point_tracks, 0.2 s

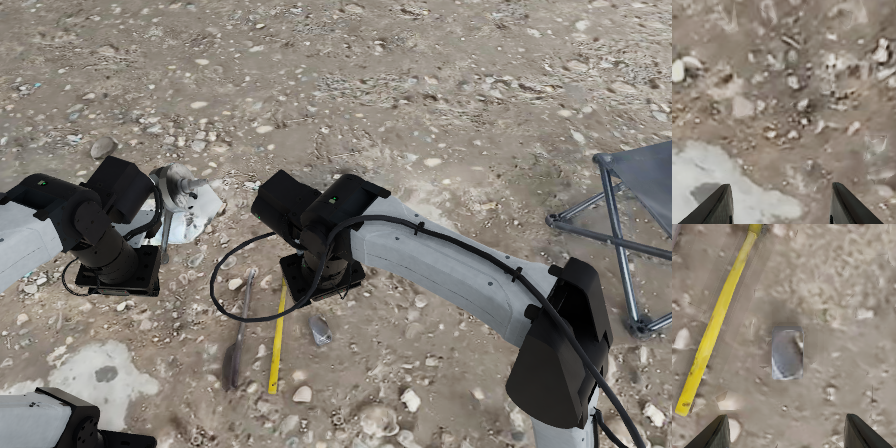R -28 96 726, -12 42 90, 92 -30 26, 47. L -300 99 745, 0 48 88, 100 5 -3, 41. Camera 787, 0 -62 -79
0: (325.1, 259.7, 0.618)
1: (296.3, 295.8, 0.717)
2: (338.1, 280.9, 0.734)
10: (107.6, 254.9, 0.640)
11: (159.9, 289.3, 0.744)
12: (120.4, 287.3, 0.746)

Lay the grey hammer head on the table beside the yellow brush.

done
